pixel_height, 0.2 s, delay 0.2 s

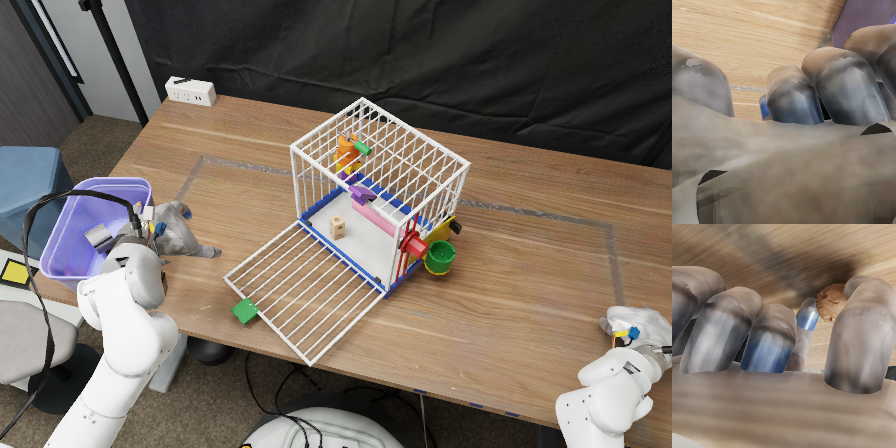R 569 867 398, -3 87 49, -100 0 -5, 26, tips -46 -152 218, -49 -199 220, -19 -163 137, 1 -168 131, 22 -172 125. L -259 702 483, 27 94 21, -65 2 76, 92, tips -53 115 213, -58 226 214, -11 152 137, 10 155 132, 31 158 127. Camera 880, 0 80 60, 100 0 0

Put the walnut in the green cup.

R616320014501500500481 L196240178500500500502t500500500i500500500r500500500
